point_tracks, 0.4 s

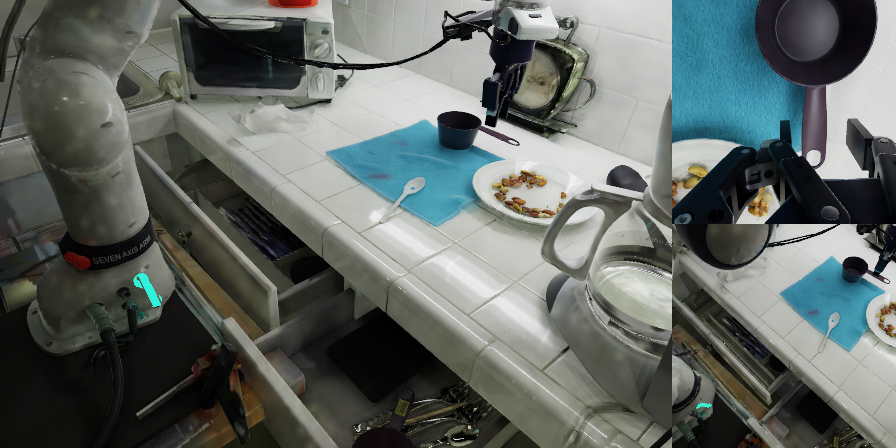R 308 -206 949, -1 79 61, 63 -47 62, 46. Camera 691, 1 -80 -60
0: (510.5, 54.3, 0.876)
1: (489.2, 122.8, 0.929)
2: (503.8, 111.2, 0.969)

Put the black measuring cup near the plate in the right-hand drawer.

0: (509.1, 62.8, 0.888)
1: (488.3, 130.2, 0.939)
2: (502.2, 118.8, 0.981)
